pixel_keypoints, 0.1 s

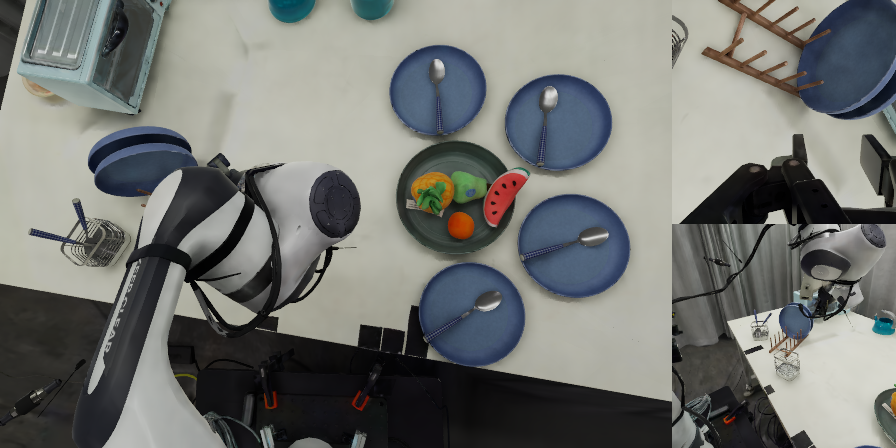R -190 -55 692, -56 -10 83, -53 -72 -45, 40. Camera 926, -15 -12 -98

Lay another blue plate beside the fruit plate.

R396456509380456503358421498
